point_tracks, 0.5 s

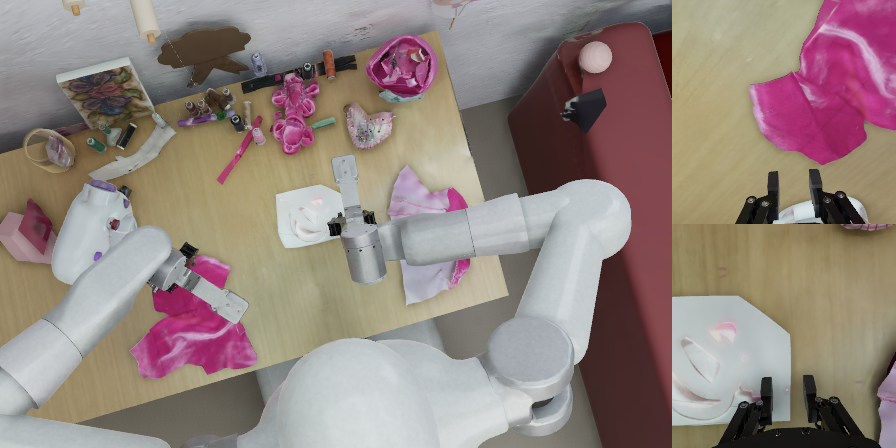R 25 -14 1462, -8 -25 96, 97 -24 2, 24. L -269 82 1360, 0 12 99, -52 85 -10, 24. Camera 1484, 0 -12 -99
0: (355.9, 233.1, 1.347)
1: (338.1, 219.3, 1.462)
2: (360.5, 213.8, 1.463)
10: (170.2, 265.5, 1.241)
11: (178.3, 280.6, 1.358)
12: (191.7, 259.4, 1.363)

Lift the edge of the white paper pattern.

0: (355.5, 234.4, 1.365)
1: (338.1, 220.9, 1.480)
2: (359.9, 215.6, 1.481)
10: (170.3, 265.5, 1.241)
11: (178.3, 280.6, 1.358)
12: (191.7, 259.3, 1.363)
